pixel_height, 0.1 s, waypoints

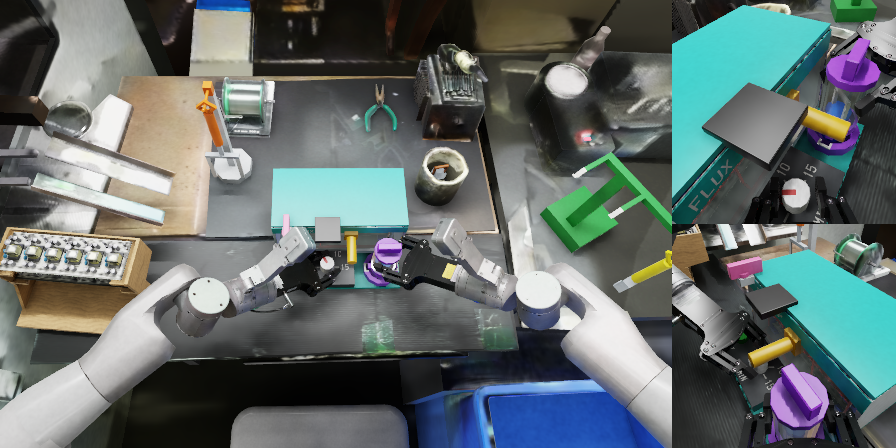R 119 766 286, -80 42 43, 48 0 88, 46. L 9 816 286, 73 50 46, 53 0 -85, 35. Camera 865, 3 91 41, 100 -3 0

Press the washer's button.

R389256097500502499496 L320266057500499500501
